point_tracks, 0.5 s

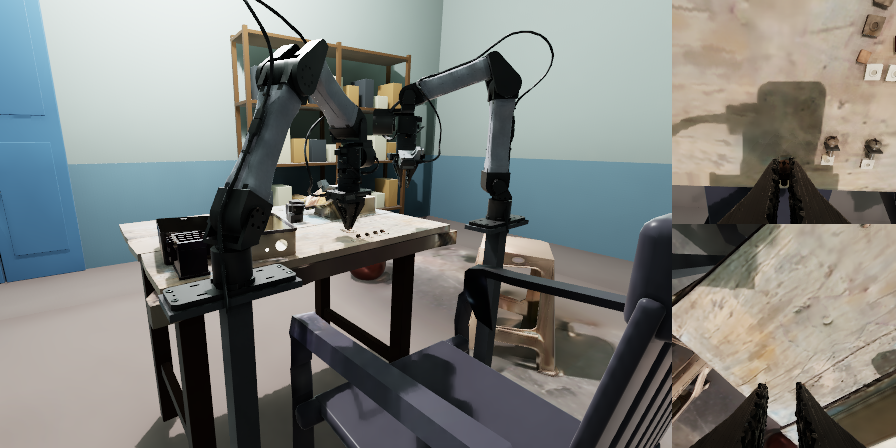R 205 -122 1042, -1 97 24, -100 0 -1, 19. L 33 2 892, 0 97 23, 79 -13 59, 8. Camera 245, 0 -97 -23
0: (406.1, 142.5, 1.014)
1: (410.4, 183.4, 1.042)
2: (397.5, 183.4, 1.042)
10: (349.2, 178.0, 0.865)
11: (352.8, 223.9, 0.900)
12: (344.4, 225.4, 0.884)

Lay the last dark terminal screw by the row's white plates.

0: (406.1, 142.5, 1.014)
1: (410.5, 183.4, 1.042)
2: (397.5, 183.3, 1.042)
10: (349.7, 178.6, 0.865)
11: (352.5, 224.6, 0.899)
12: (346.5, 225.7, 0.887)
